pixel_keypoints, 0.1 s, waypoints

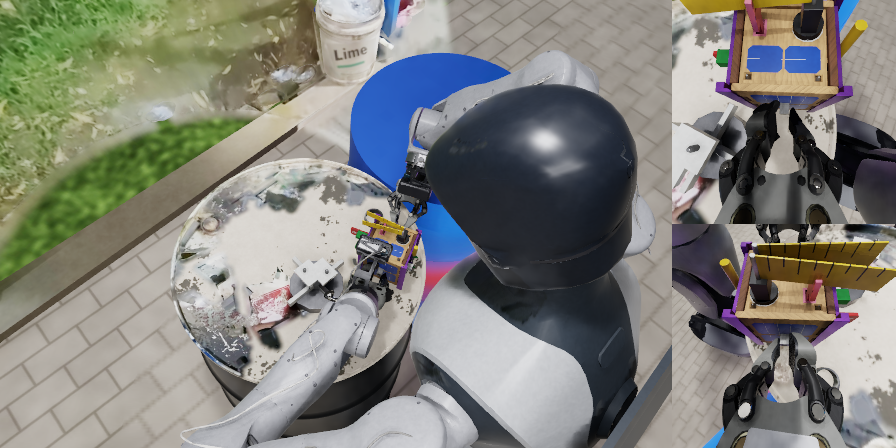R 143 13 1291, -32 95 1, -93 -32 19, 12. L 91 114 1232, 29 -30 91, 93 32 -19, 12. Camera 1192, 0 -52 -86

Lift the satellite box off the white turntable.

R578438507566514507557510506 L528617508547584508538580506
